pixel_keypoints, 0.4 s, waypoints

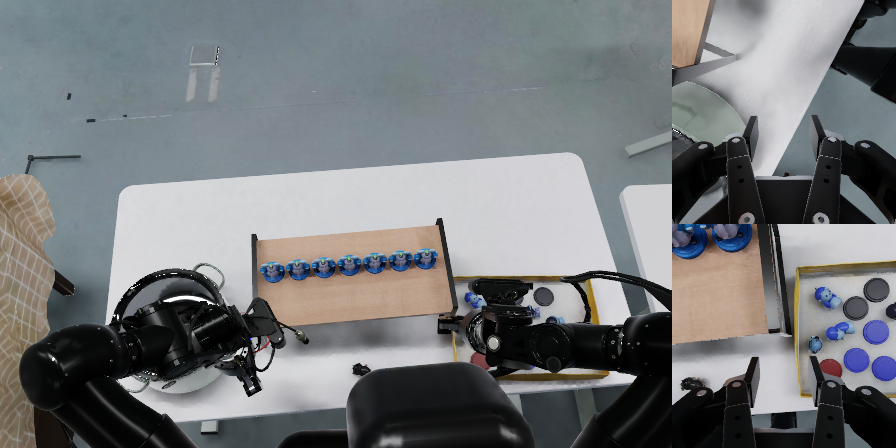R 244 188 1108, -5 6 100, 100 5 4, 44. L -169 284 1119, 8 46 88, 48 76 -44, 49. Camera 1278, -2 -44 -90

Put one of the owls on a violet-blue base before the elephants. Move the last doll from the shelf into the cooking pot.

R667633520640613522673638512 L439709519453760516448704519
